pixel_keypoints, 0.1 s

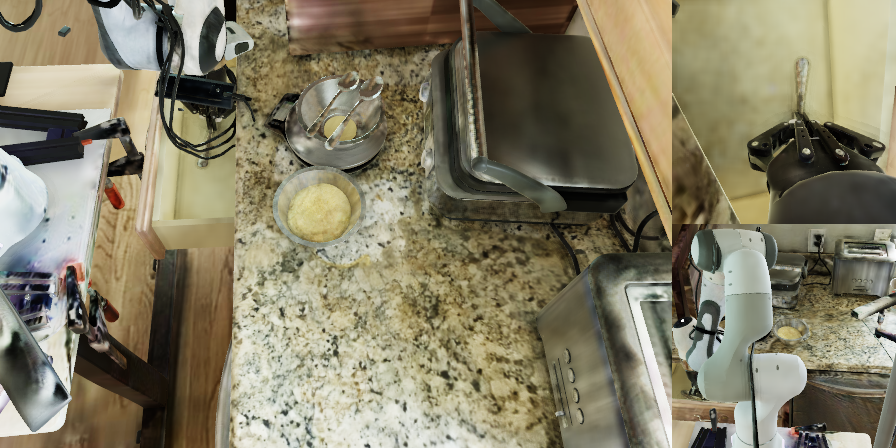R -251 -205 1112, -9 56 82, -99 -16 0, 7. Camera 755, 1 -46 -89

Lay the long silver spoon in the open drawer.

R371281500382352500373348500
